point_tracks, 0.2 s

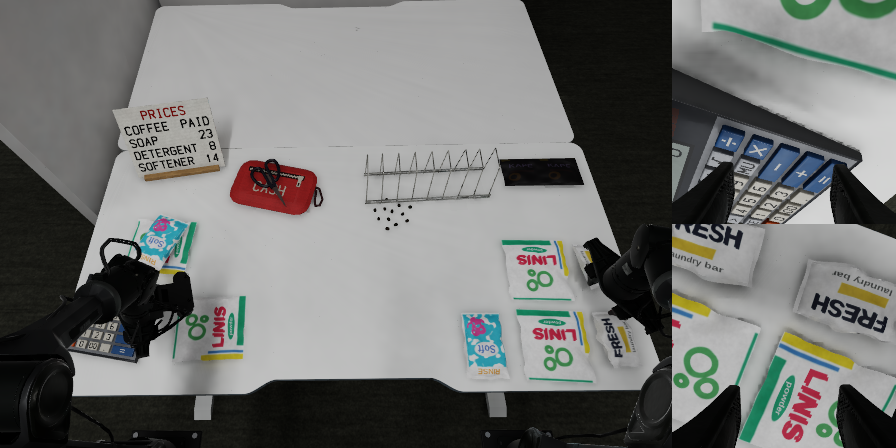R 477 125 739, 23 40 89, 33 82 -46, 51. L -373 187 807, -31 46 83, 27 88 -39, 52. Camera 861, -2 -48 -88
0: (634.2, 274.6, 0.633)
1: (594.1, 277.0, 0.756)
2: (619.7, 313.5, 0.723)
10: (136.8, 301.9, 0.707)
11: (144.0, 339.7, 0.793)
12: (140.5, 303.5, 0.821)

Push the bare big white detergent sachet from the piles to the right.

0: (634.2, 274.7, 0.633)
1: (594.0, 276.8, 0.756)
2: (619.8, 313.6, 0.723)
10: (143.2, 304.7, 0.710)
11: (149.3, 342.7, 0.795)
12: (149.8, 306.0, 0.826)
